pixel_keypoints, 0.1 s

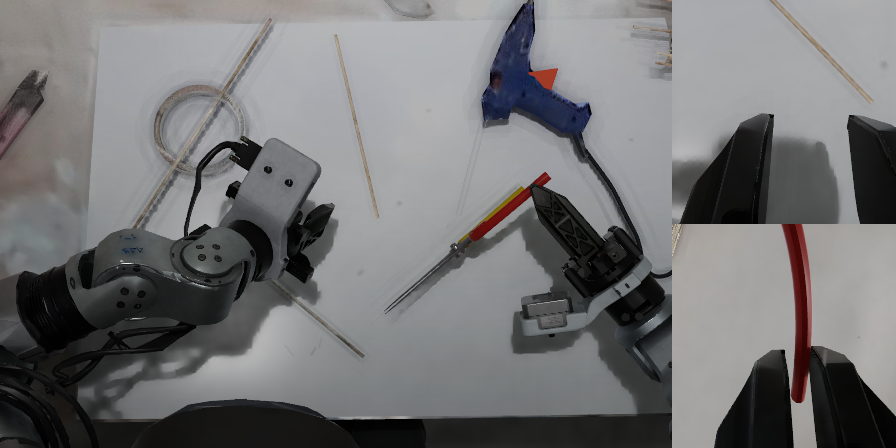R 178 -27 742, -64 -76 7, -18 6 -98, 6. L -21 -20 785, 49 -37 79, 81 53 -25, 25. Camera 846, 7 -13 -99

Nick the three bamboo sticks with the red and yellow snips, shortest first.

R795612500703453496705453505 L442530505517447509466429510
